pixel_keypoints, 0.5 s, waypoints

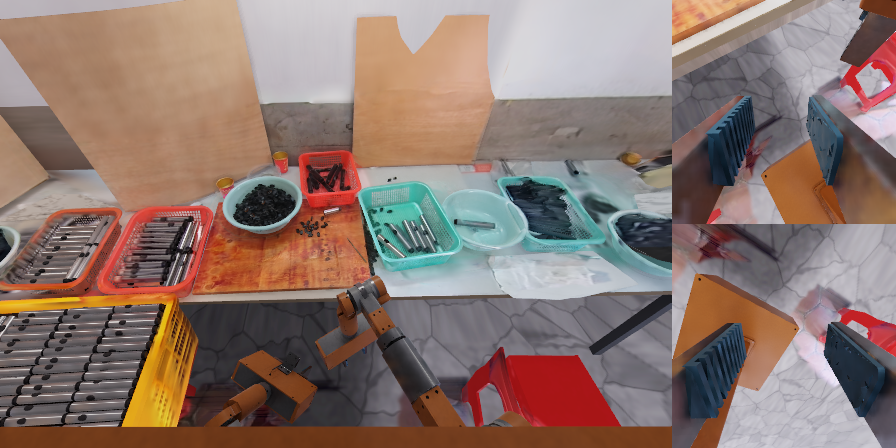R 46 344 841, 10 65 75, 85 -44 27, 51. L -90 352 787, 34 11 93, 85 38 -36, 34. Base. Camera 954, -1 -69 -73

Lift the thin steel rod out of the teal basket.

R515668500507705501528685499 L438738500472721502456705498 B525499500
